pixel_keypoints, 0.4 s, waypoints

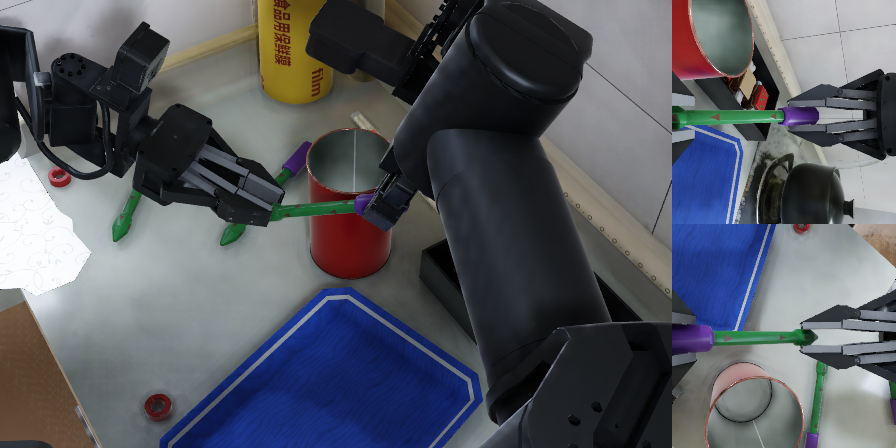R 44 -18 867, -33 51 80, 39 -69 61, 19. L -71 -21 938, 88 47 -3, -39 69 -61, 17. Camera 829, 0 -65 -76

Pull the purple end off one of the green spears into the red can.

R640342477575477486583453473 L317380500422478505431457494
